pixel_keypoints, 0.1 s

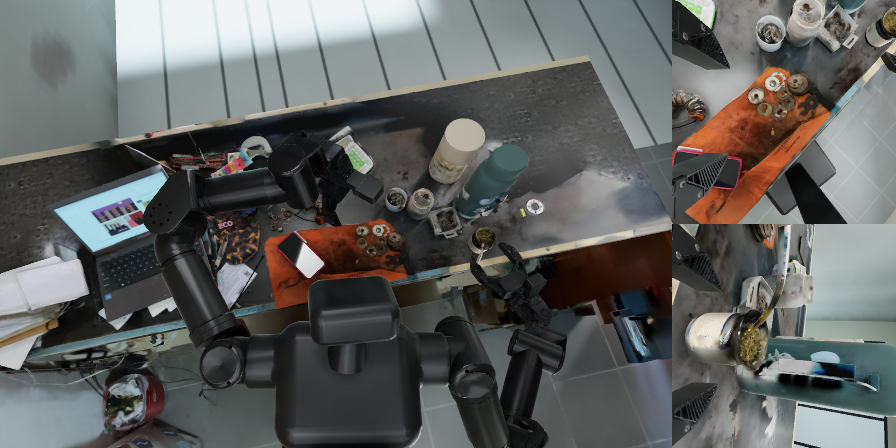R 451 73 1188, -41 -74 53, 90 -41 13, 95. L 32 -35 1027, 22 46 86, -58 77 -26, 90. Camera 1186, -1 -32 -95

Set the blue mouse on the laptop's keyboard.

R675588489635551490664529489 L502444500499506499525455501
